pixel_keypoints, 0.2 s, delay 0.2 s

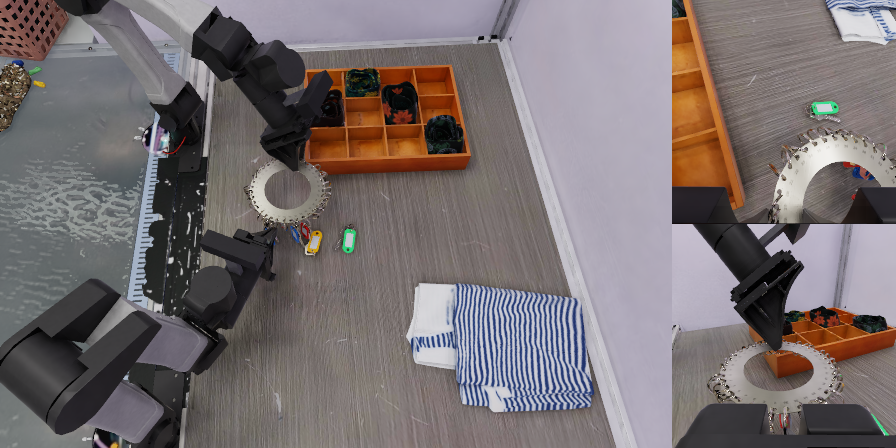R -116 17 836, 37 -80 48, 93 33 -16, 1. L -78 -123 879, 53 64 56, -30 76 -58, 26. Camera 832, 0 -45 -89

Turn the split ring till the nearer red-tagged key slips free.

R407587472432491454440495454 L420342531449418548454408530
